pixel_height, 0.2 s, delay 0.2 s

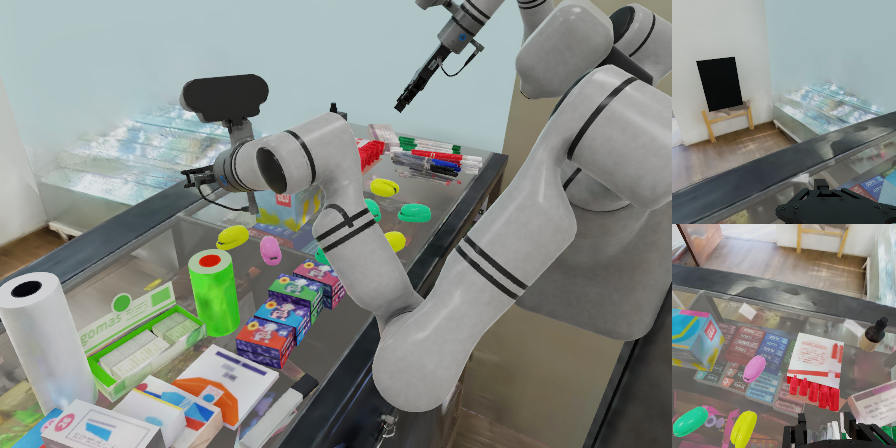R 136 308 1006, -55 83 11, 21 1 98, 43. L -202 324 684, -52 42 74, 84 6 55, 0. Camera 463, 0 51 86, 100 0 0

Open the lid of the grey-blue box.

R409108161495494470499 L218181119483530494500
